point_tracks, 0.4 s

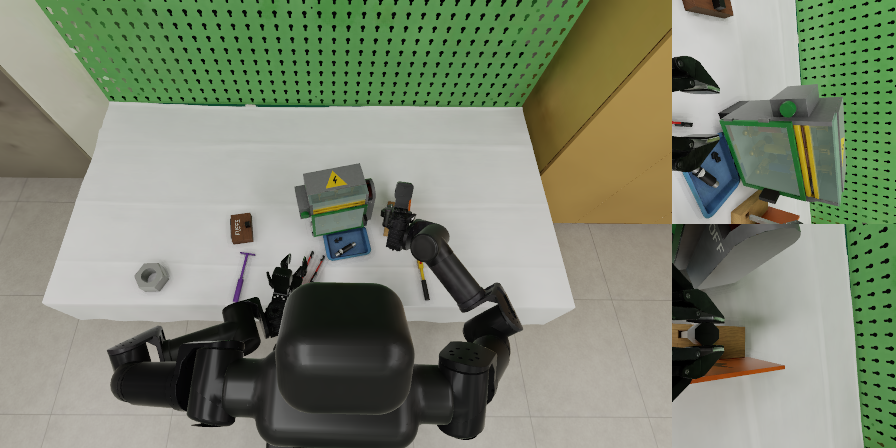R 197 -48 1246, 11 -32 94, 98 16 -6, 20. L -121 112 1159, 20 -68 70, 98 20 -8, 39. Camera 1269, 1 -43 -90
0: (396.8, 220.9, 1.134)
1: (389.5, 208.5, 1.248)
2: (401.4, 210.4, 1.245)
10: (285.4, 291.8, 1.075)
11: (306.1, 262.3, 1.157)
12: (287.4, 258.4, 1.162)

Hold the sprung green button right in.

0: (396.3, 222.6, 1.143)
1: (391.2, 210.5, 1.256)
2: (398.6, 211.7, 1.255)
10: (285.5, 291.9, 1.075)
11: (306.2, 262.3, 1.157)
12: (287.3, 258.4, 1.162)
